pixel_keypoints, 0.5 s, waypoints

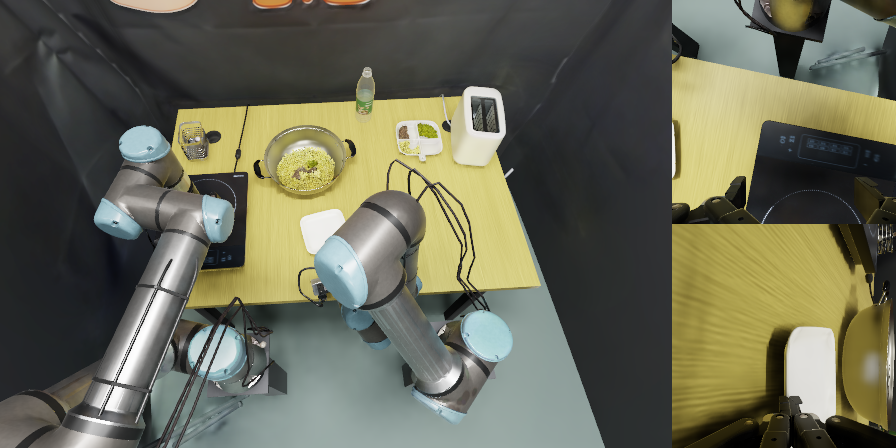R -15 85 1157, -23 -44 87, -17 -86 -48, 3. L -339 1 932, 0 46 89, -97 23 -12, 87. Camera 1096, 0 -46 -89

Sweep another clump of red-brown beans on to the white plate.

R504573505496544503494539507 L348464500346508500386493500
